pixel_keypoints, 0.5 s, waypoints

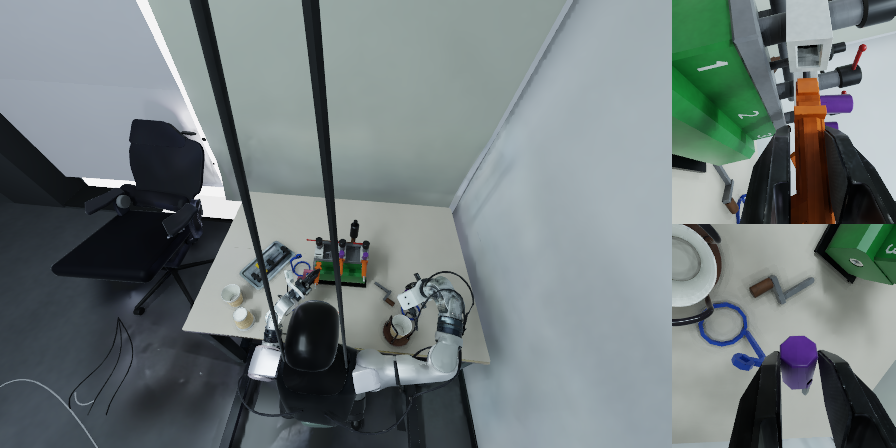R 252 229 862, -24 29 93, -43 -89 16, 20. L -70 178 951, 67 -63 39, 10 -44 -89, 17. Camera 1026, 2 -63 -77

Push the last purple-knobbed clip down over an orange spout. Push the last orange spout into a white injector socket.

R572578479545581475546572471 L459603511482565510482567495
